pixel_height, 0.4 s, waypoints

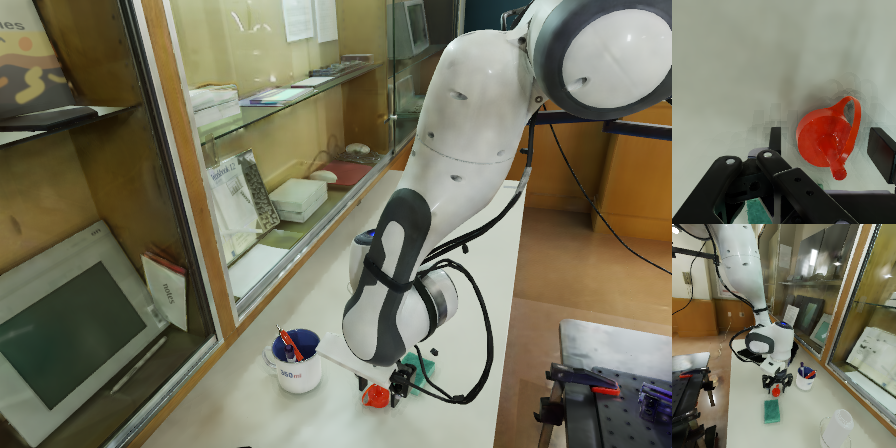R 41 658 587, 0 100 1, -81 0 59, 65. Camera 674, -3 45 89, 100 6 0

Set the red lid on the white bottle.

R379394017500500500460
